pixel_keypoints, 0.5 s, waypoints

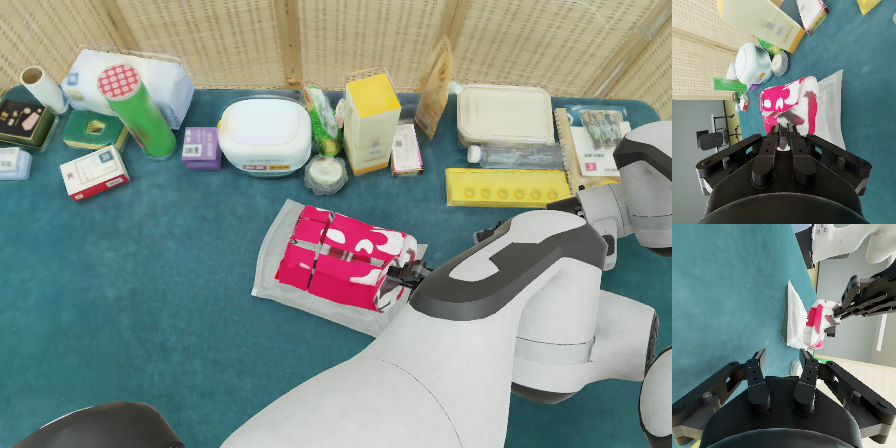R 260 30 836, -90 26 35, -42 -27 -87, 53. L 97 79 723, -66 -13 74, 61 48 63, 11. Camera 866, 1 -35 -94

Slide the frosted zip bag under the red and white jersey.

R776518462699546469695532475 L649624536575588503572581508
